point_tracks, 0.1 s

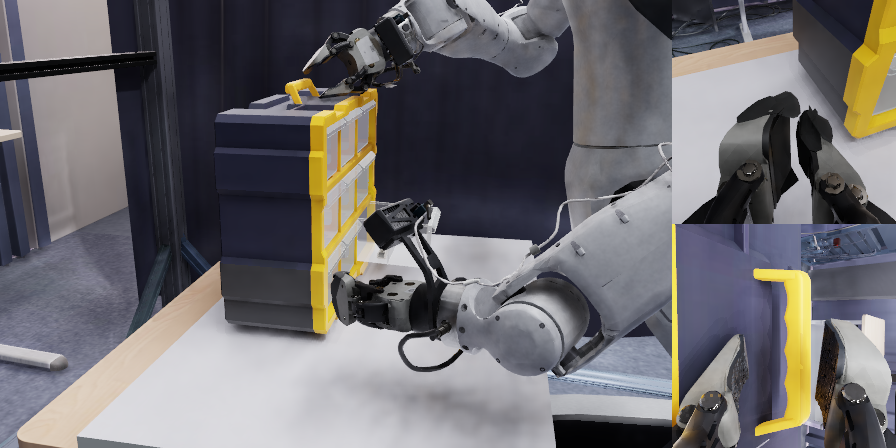R -30 -218 1030, -77 53 -35, -52 -85 -13, 40. L 6 84 821, -81 -8 58, 59 -24 77, 0. Camera 429, 0 -96 -29
0: (375.5, 47.4, 1.072)
1: (326.6, 98.5, 1.034)
2: (306.2, 64.1, 1.026)
10: (427.8, 308.6, 0.751)
11: (345.3, 290.5, 0.829)
12: (335.8, 295.8, 0.813)

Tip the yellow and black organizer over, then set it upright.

0: (371.6, 46.7, 1.074)
1: (322.7, 97.7, 1.036)
2: (302.2, 63.3, 1.028)
